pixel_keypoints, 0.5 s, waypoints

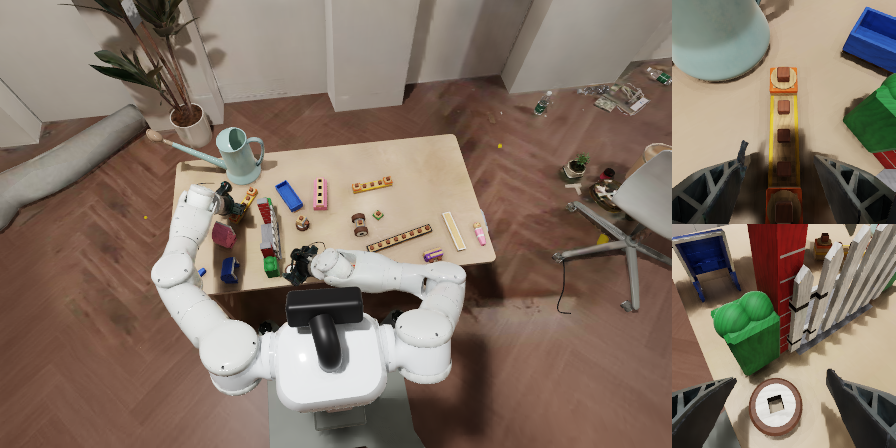R -151 142 1327, -62 6 78, 43 -80 41, 71. L -375 -67 1446, 24 0 97, 90 37 -22, 51. Camera 1304, -2 -46 -89

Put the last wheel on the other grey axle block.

R477571533451589529465553532 L384471500410479499392467501
